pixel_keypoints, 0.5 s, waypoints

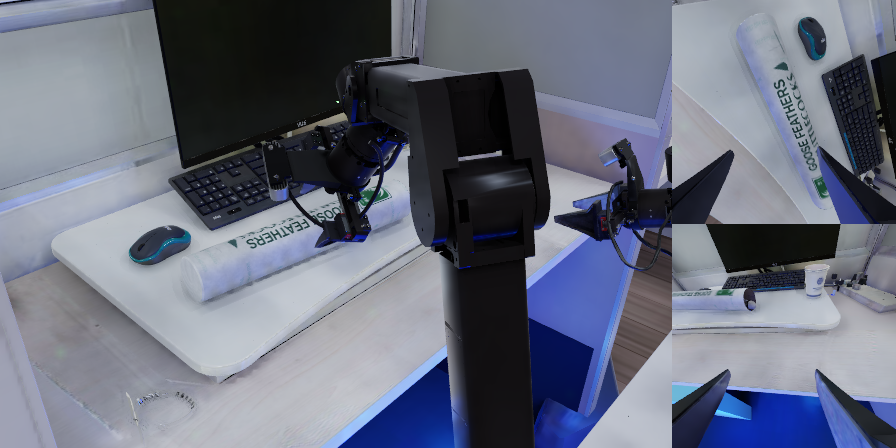R 369 -19 978, -78 2 62, 59 -27 76, 88. L -29 -12 843, -45 56 70, -25 -83 50, 88. Camera 516, 0 -87 -49

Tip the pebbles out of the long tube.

L502370577462428567504503579
